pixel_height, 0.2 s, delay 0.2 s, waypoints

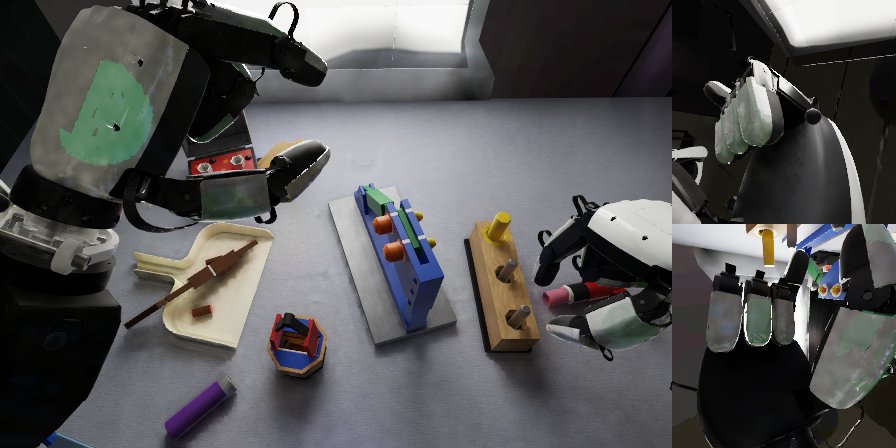R 207 395 172, -87 50 -1, 2 0 -100, 35, tips 47 102 70, 48 42 73, 23 73 8, 36 71 -7, 49 71 -22. L -25 180 216, 97 17 18, 3 -81 59, 34, tips 27 -103 76, 27 -42 79, 18 -73 13, 35 -70 1, 50 -70 -13. Camera 500, -3 82 57, 100 4 0

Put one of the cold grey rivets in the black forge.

R553299105500501500506t500499500i500501500 L319104326497498493505t500501500i500499500
